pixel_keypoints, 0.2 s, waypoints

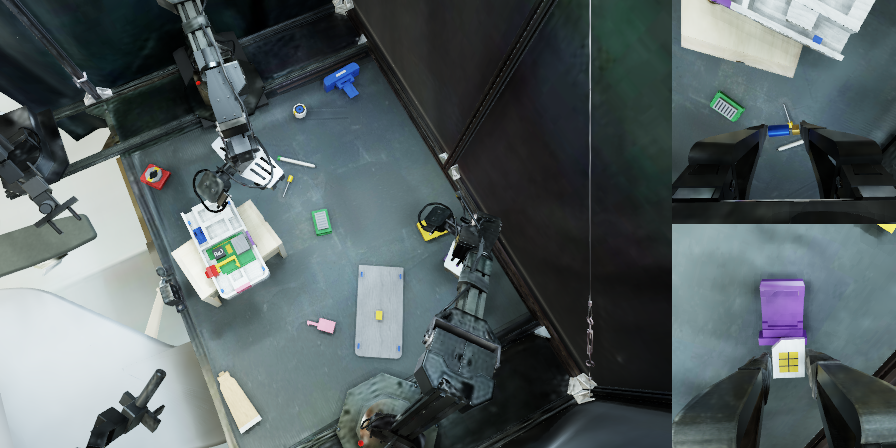R 301 85 1017, 6 37 93, 63 -74 25, 19. L -161 -96 927, 1 32 95, -79 -57 20, 30. Camera 1037, 0 -30 -95

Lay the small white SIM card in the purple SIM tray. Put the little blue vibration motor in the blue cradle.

R640527497625556500629547495 L392414472402447473407456479
